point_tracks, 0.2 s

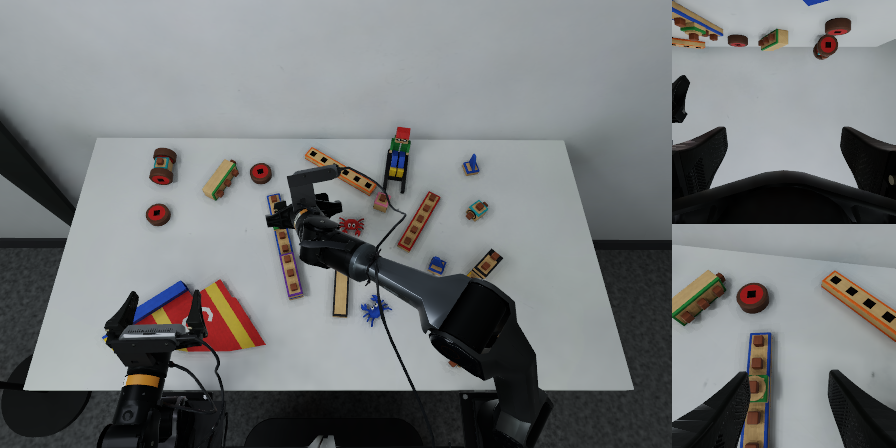R -77 -43 860, -24 -31 92, 96 -21 18, 54. L -290 128 714, -3 -79 61, -100 2 -3, 100. Camera 884, 1 -42 -91
0: (308.9, 220.9, 0.750)
1: (280.6, 206.5, 0.854)
2: (315.9, 199.4, 0.867)
10: (147.8, 370.3, 0.640)
11: (129.3, 300.2, 0.712)
12: (200.6, 298.5, 0.715)

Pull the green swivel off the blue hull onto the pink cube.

0: (296.0, 227.6, 0.771)
1: (271.6, 213.0, 0.877)
2: (305.6, 205.5, 0.887)
